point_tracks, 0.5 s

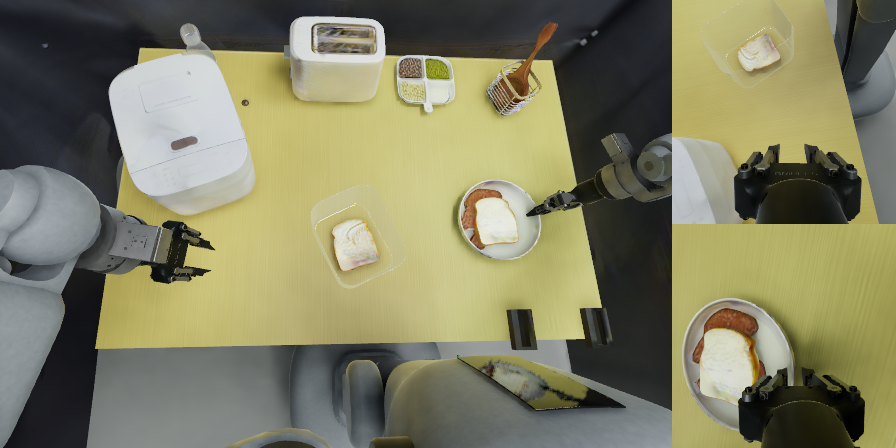R 494 -27 897, -39 31 87, 89 -10 44, 20. L -223 63 630, 24 21 95, -15 97 -18, 35. Camera 846, 6 -26 -96
0: (579.9, 195.4, 0.793)
1: (527.7, 214.0, 0.888)
2: (538.0, 212.7, 0.906)
10: (161.2, 249.9, 0.516)
11: (205.9, 275.1, 0.625)
12: (212.5, 244.2, 0.635)

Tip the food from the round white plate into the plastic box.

0: (578.6, 196.0, 0.795)
1: (529.2, 214.3, 0.895)
2: (534.5, 213.6, 0.904)
10: (161.0, 250.1, 0.516)
11: (205.8, 275.6, 0.625)
12: (212.4, 244.0, 0.635)
